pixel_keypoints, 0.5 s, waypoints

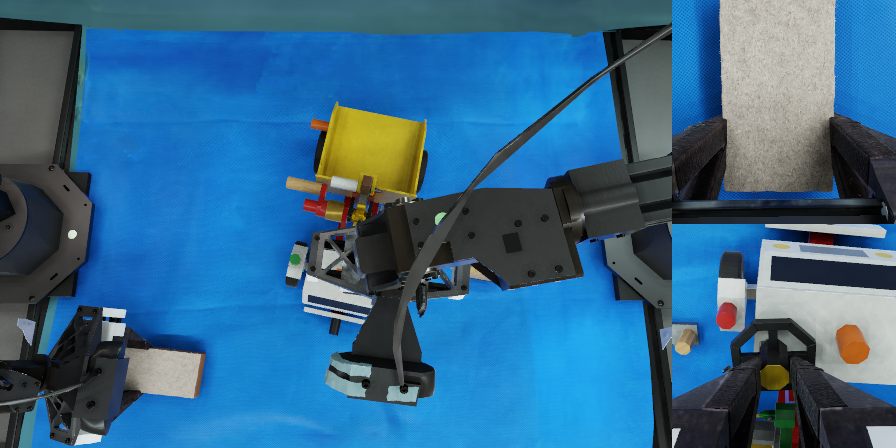R 48 56 519, -2 22 97, -99 -12 1, 15. L -256 193 607, 47 24 85, -10 97 -22, 48. Camera 657, 1 -23 -97

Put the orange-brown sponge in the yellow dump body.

R558548500562577500523569500 L201710441297725455302693441
